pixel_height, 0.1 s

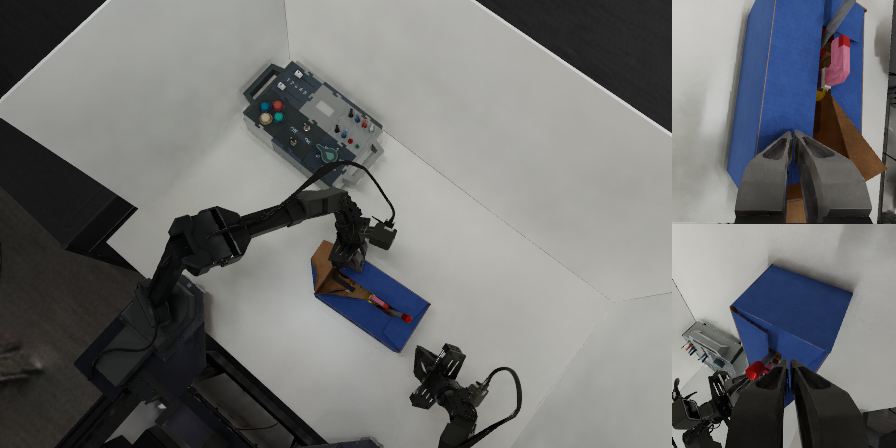R 194 1100 -41, -23 77 59, -45 46 -77, 0. L 60 1142 151, 25 76 -60, -44 -46 -77, 0. Camera 1269, 1 98 22, 100 -1 0

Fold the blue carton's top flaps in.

R420351169500500500500 L357271124500503501500
